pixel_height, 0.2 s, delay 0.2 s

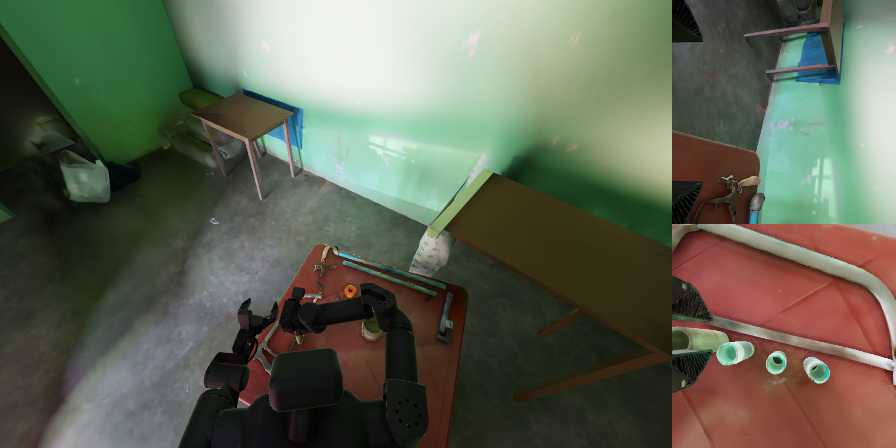R -141 1159 405, 1 100 9, 99 1 -16, 25. L -292 1067 514, 12 27 96, 99 -1 -12, 108. Camera 1262, 1 75 67, 100 -2 0

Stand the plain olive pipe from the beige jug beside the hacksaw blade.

R299332101499500500475
